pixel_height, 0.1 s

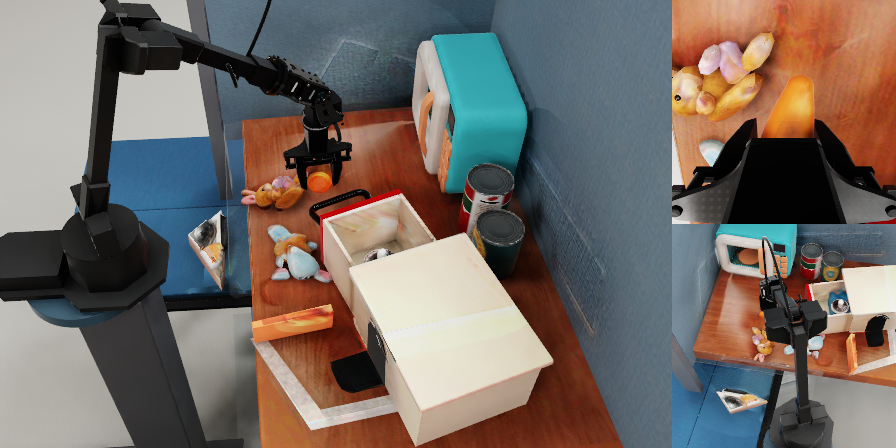R -25 748 782, 1 100 0, 98 -1 19, 38. Camera 810, 0 74 67, 100 0 0

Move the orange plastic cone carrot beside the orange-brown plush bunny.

R305156069500498500495
